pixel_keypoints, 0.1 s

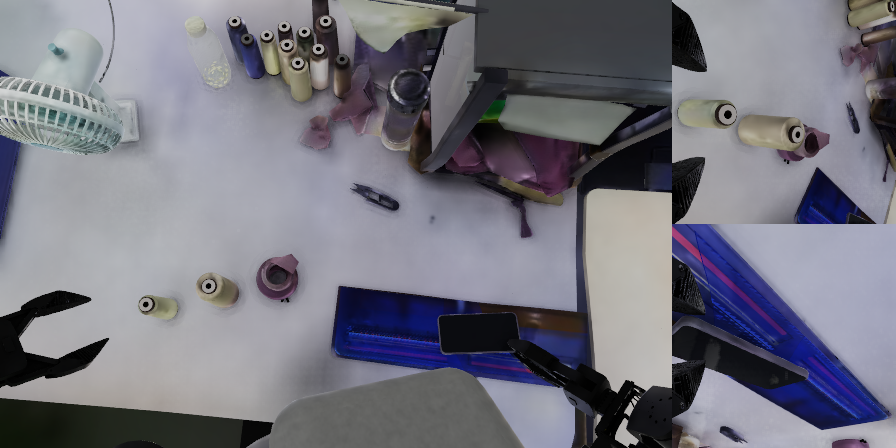R 341 236 908, -60 -32 74, -49 -58 -65, 37. L -390 157 783, 66 -21 72, 51 84 -21, 69. Camera 980, 0 -25 -97

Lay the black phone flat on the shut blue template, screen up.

R746746490691705497681683497 L180687500275681499251606501
